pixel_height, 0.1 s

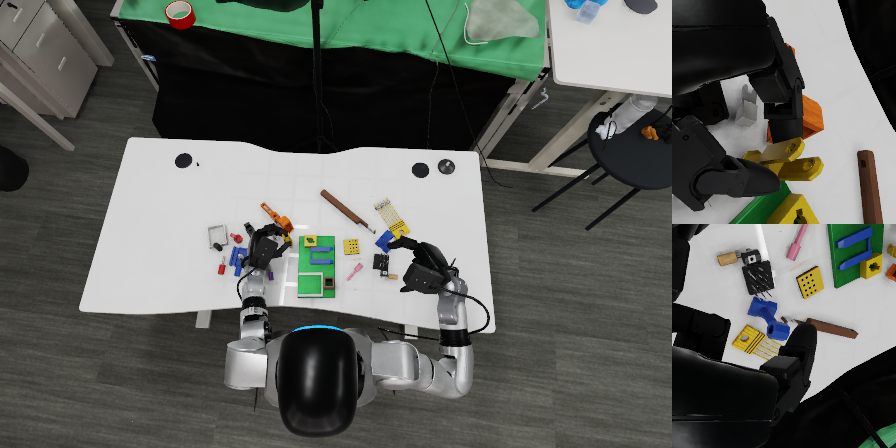R 146 911 229, -70 70 -11, -25 -9 96, 93, tips -4 30 133, -7 141 128, -42 45 65. L -149 1040 346, 82 50 27, 29 3 -96, 15, tips 16 -74 124, 14 -95 130, -36 -43 60. Camera 1091, 0 93 36, 100 0 0

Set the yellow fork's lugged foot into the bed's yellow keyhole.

R396268180500500500504t500500500i500499500 L287240051500500500525i500500500
